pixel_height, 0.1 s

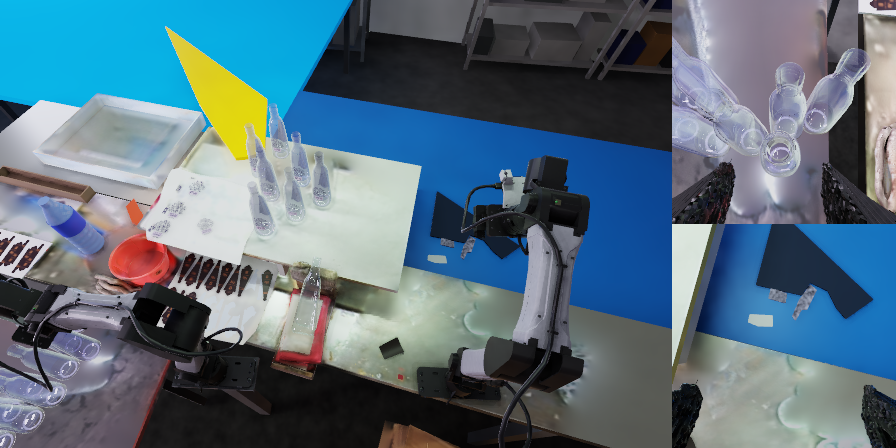R 358 651 444, 4 88 48, 100 -2 -4, 94. L -680 775 258, -68 73 11, 16 0 99, 53. Camera 960, -1 82 57, 100 1 0

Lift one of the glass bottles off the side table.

L039327170500500502499
